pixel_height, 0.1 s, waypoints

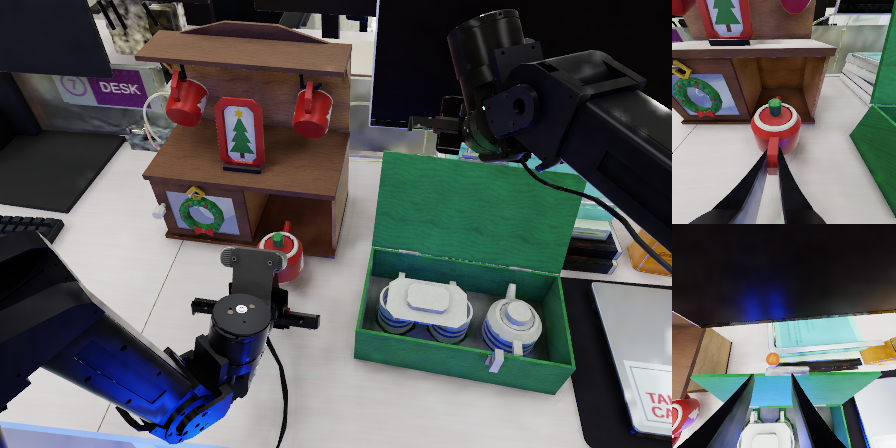R 179 350 484, 15 65 74, 98 0 -20, 36. L -96 547 406, 14 29 95, 99 1 -15, 11. Camera 607, 0 72 69, 100 0 0

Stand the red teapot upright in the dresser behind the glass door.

R477138256500499500499 L273270069504505497490
